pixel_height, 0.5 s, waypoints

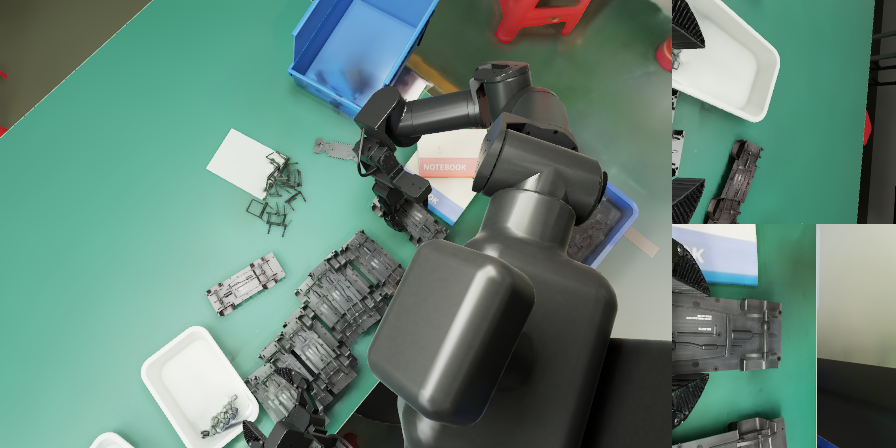R 194 1157 264, 46 80 -40, -67 2 -74, 68. L -156 1003 -136, -69 58 43, 52 -2 86, 105. Camera 1224, 0 98 21, 100 0 0

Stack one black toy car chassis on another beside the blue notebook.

R412219052500500500519
